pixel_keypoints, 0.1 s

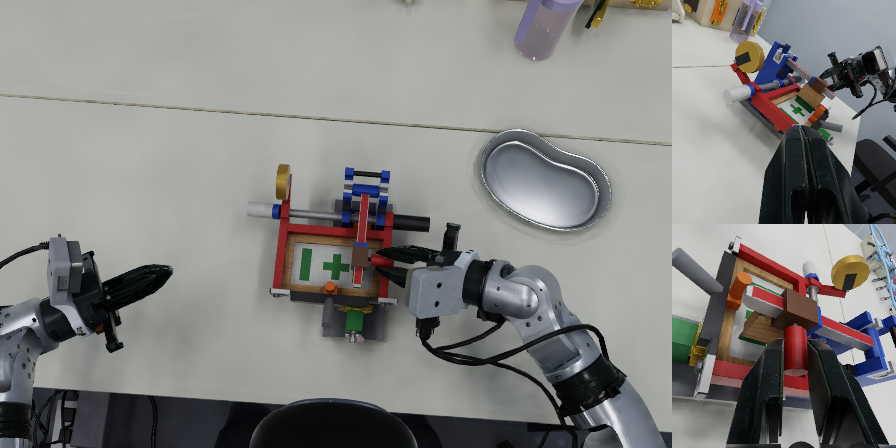R 55 42 833, -86 -19 47, 8 -97 -24, 13. L -190 54 803, 91 -40 14, 37 60 -71, 0. Camera 925, 0 -29 -96

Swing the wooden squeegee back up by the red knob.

R650586489547569489549532491 L224641500330582500326565500
